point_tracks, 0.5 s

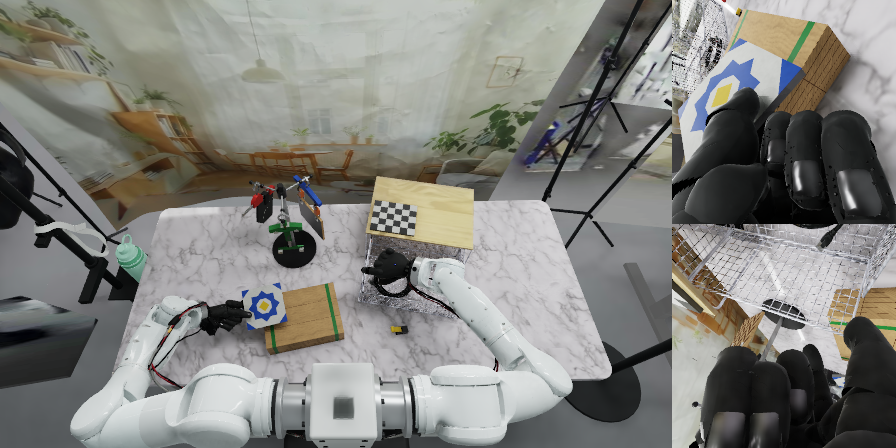R 127 159 1214, -41 58 70, 72 68 -14, 33, tips -2 -122 194, 16 -155 192, 11 -119 114, 15 -111 103, 21 -115 96. L -269 282 1223, 100 3 2, -3 31 95, 6, tips -18 148 195, -13 149 194, -11 118 119, -7 115 105, 2 117 92. Camera 1290, -3 -56 -83
0: (396.2, 254.5, 1.130)
1: (370.1, 268.8, 1.217)
2: (382.6, 280.6, 1.210)
3: (-0.002, -0.122, 0.194)
4: (0.016, -0.155, 0.192)
5: (0.011, -0.119, 0.114)
6: (0.015, -0.111, 0.103)
7: (0.021, -0.115, 0.096)
10: (212.9, 312.3, 1.220)
11: (251.8, 313.7, 1.235)
12: (250.3, 313.0, 1.210)
13: (-0.018, 0.148, 0.195)
14: (-0.013, 0.149, 0.194)
15: (-0.011, 0.118, 0.119)
16: (-0.007, 0.115, 0.105)
17: (0.002, 0.117, 0.092)

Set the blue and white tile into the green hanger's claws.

0: (380.8, 253.0, 1.108)
1: (350.9, 265.5, 1.188)
2: (364.7, 277.3, 1.192)
3: (-0.001, -0.123, 0.193)
4: (0.017, -0.154, 0.192)
10: (216.5, 303.8, 1.216)
11: (255.5, 305.0, 1.232)
12: (254.5, 305.6, 1.212)
